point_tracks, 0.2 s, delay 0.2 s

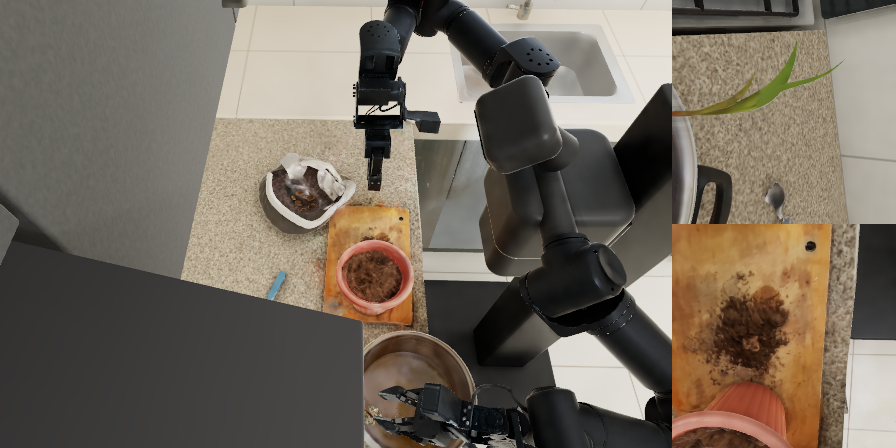R 85 -99 1044, -2 79 62, -1 62 -79, 37. L 91 342 851, -81 8 59, 28 -82 50, 36. Camera 1054, 0 -53 -85
0: (377.3, 132.2, 0.969)
1: (372.8, 173.6, 1.066)
2: (374.2, 187.2, 1.021)
10: (446.7, 419.5, 0.780)
11: (388.8, 393.1, 0.865)
12: (381.8, 424.1, 0.837)

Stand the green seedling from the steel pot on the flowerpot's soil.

0: (377.2, 132.2, 0.969)
1: (372.7, 173.5, 1.066)
2: (374.2, 187.3, 1.021)
10: (423.6, 413.3, 0.804)
11: (368.6, 391.8, 0.886)
12: (362.9, 417.4, 0.862)
